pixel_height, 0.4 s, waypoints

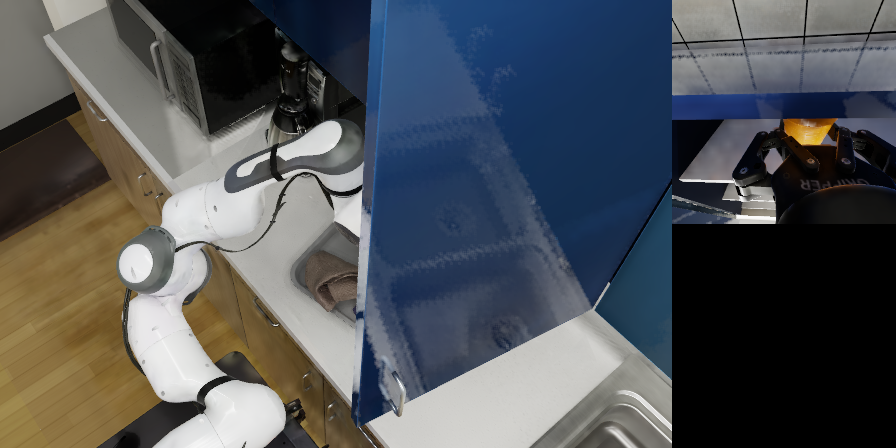R 280 936 876, 76 -30 58, -61 0 79, 70. Camera 1658, 0 83 56, 100 0 0

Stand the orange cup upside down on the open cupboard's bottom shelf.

R504103720500500499459
